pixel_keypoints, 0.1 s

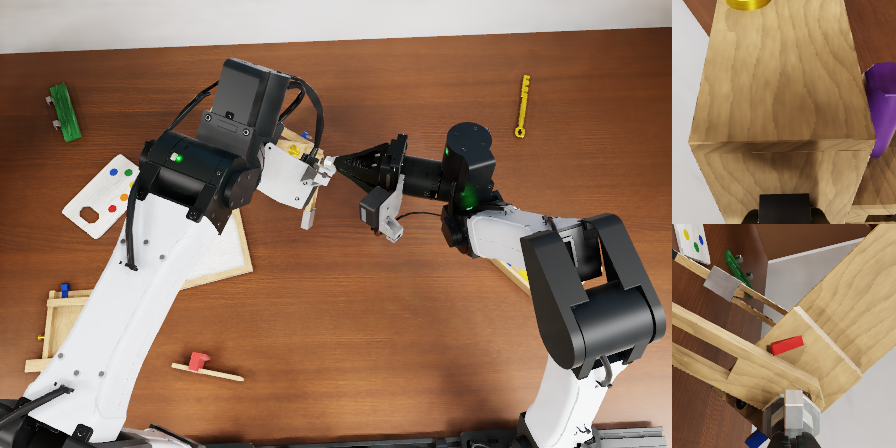R 9 -88 821, -97 -19 18, -3 -61 -79, 4. L -116 -104 705, -10 -29 95, -45 87 22, 14. Camera 896, 0 -37 -93

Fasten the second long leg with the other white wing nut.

R584431499504416496503403500 L402403500405388498412367503
